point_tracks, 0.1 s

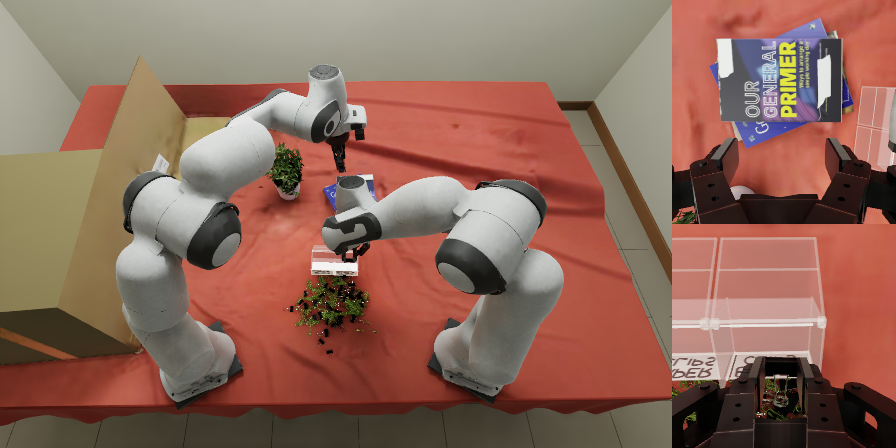R 44 111 1193, 1 68 73, 100 3 -4, 22. L 17 -198 1114, 13 47 87, 5 88 -48, 60. Camera 1181, 1 -48 -88
0: (350.0, 233.6, 1.105)
1: (342.9, 257.3, 1.194)
2: (355.7, 257.7, 1.192)
10: (336.2, 133.6, 1.010)
11: (342.1, 170.6, 1.095)
12: (340.6, 150.2, 1.134)

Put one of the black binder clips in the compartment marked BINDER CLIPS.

0: (348.0, 233.8, 1.125)
1: (343.6, 257.2, 1.213)
2: (349.6, 257.4, 1.212)
10: (336.3, 133.5, 1.010)
11: (342.1, 170.6, 1.095)
12: (340.6, 150.2, 1.134)
